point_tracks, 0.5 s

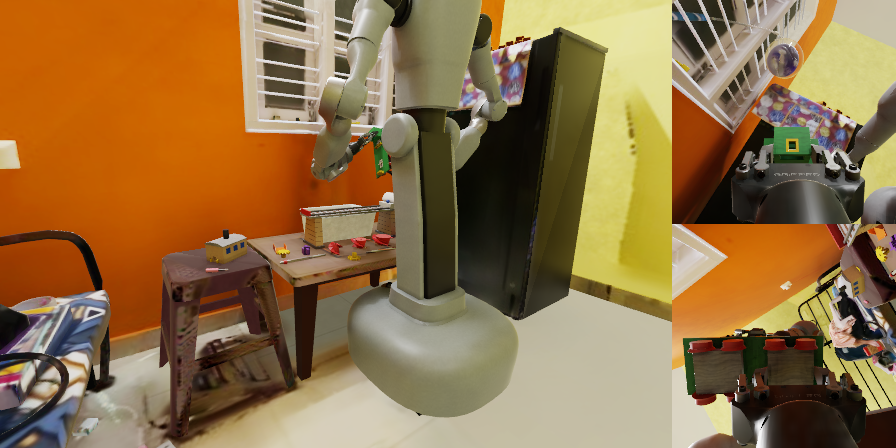R 211 -245 1294, -88 -8 -46, 7 95 -30, 60. L 155 -369 1308, 66 -53 54, 45 -30 -84, 48. Camera 450, 1 -97 -25
0: (409.4, 169.5, 1.350)
1: (385.8, 156.1, 1.306)
2: (388.1, 173.4, 1.282)
10: (355.3, 147.1, 1.244)
11: (377.7, 131.2, 1.279)
12: (368.8, 139.9, 1.337)

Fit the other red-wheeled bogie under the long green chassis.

0: (409.5, 169.5, 1.351)
1: (385.7, 154.8, 1.310)
2: (388.3, 174.8, 1.282)
10: (354.9, 147.2, 1.244)
11: (374.4, 134.2, 1.299)
12: (371.3, 137.2, 1.318)
